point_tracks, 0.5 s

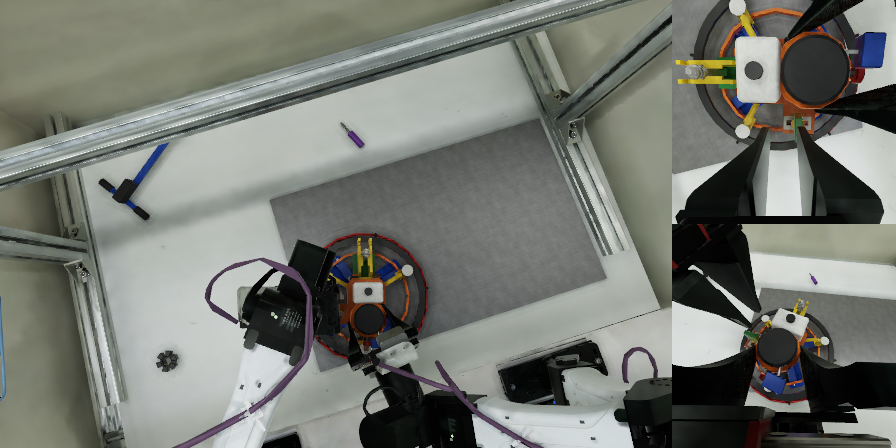R 57 167 793, -38 -82 42, 92 -39 6, 63. L -3 138 769, 11 13 99, 2 99 -13, 24. Camera 956, 0 -19 -98
0: (399.8, 388.2, 0.742)
1: (347.2, 330.5, 0.790)
2: (391.1, 310.9, 0.795)
10: (324.7, 310.8, 0.650)
11: (334.8, 319.8, 0.766)
12: (334.2, 293.3, 0.772)

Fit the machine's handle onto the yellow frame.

0: (399.8, 388.2, 0.742)
1: (358.0, 325.6, 0.791)
2: (380.5, 315.6, 0.794)
10: (298.1, 299.1, 0.645)
11: (308.6, 310.5, 0.762)
12: (305.1, 276.6, 0.767)
